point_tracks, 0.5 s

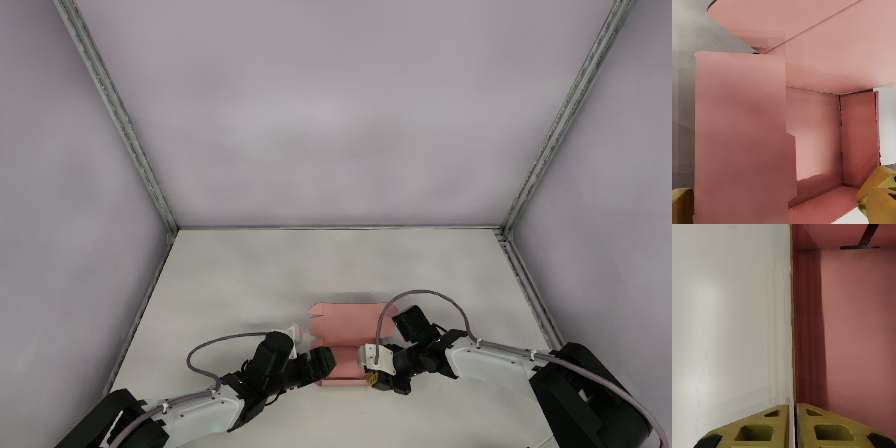R 84 363 791, -65 55 52, -1 -70 71, 1. L -38 329 796, 62 9 78, 71 -49 -51, 71. Camera 861, 1 -70 -71
0: (411.2, 361.8, 0.728)
1: (372.2, 383.6, 0.783)
2: (371.4, 374.4, 0.798)
10: (281.8, 376.5, 0.703)
11: (333.5, 357.8, 0.773)
12: (307.0, 368.7, 0.819)

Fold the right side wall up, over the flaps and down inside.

0: (409.2, 361.6, 0.728)
1: (371.0, 383.0, 0.785)
2: (370.3, 374.2, 0.799)
10: (286.4, 373.5, 0.702)
11: (336.5, 353.9, 0.775)
12: (309.8, 365.9, 0.819)
